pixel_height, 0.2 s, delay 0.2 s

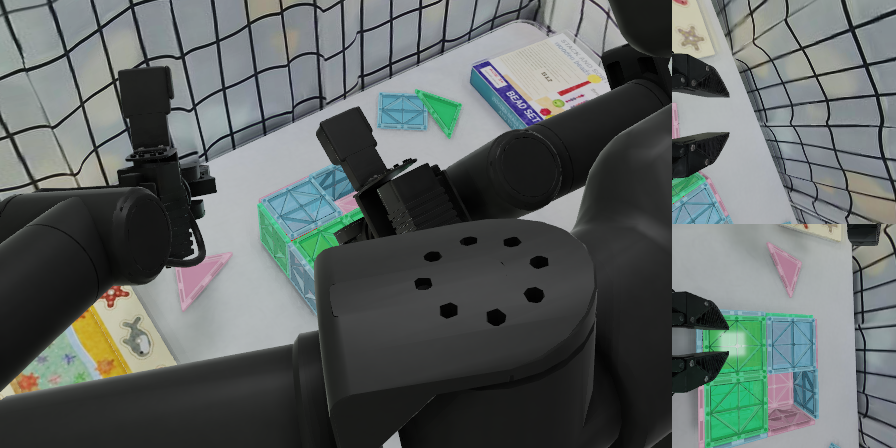R 12 780 597, -29 85 44, 84 1 54, 24. L -188 712 657, -12 64 76, 99 0 16, 40. Camera 872, 0 77 64, 100 0 0

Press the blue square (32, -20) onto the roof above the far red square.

R355269085500499498499 L173178160500500500499
